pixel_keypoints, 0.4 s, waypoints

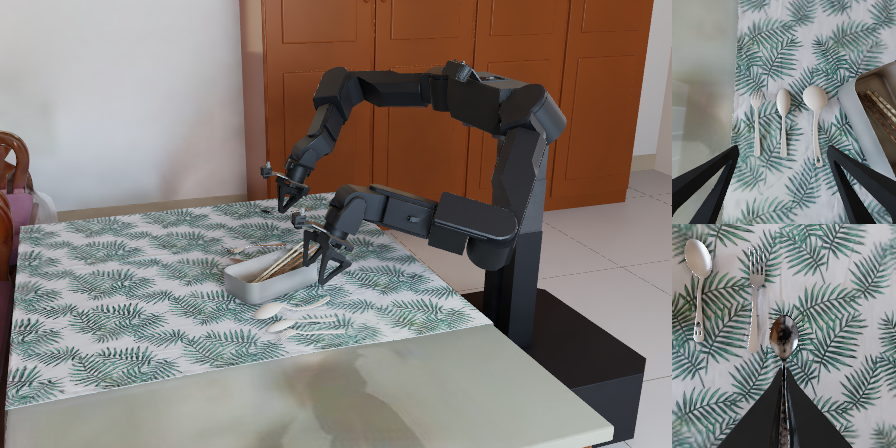R -152 -42 2145, -38 91 17, -41 -33 85, 4. L -45 100 1634, -46 88 14, -36 -33 87, 98. Camera 782, 0 -94 -34

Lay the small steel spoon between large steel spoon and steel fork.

R464419500449478502447476499 L505496500470553502489586498
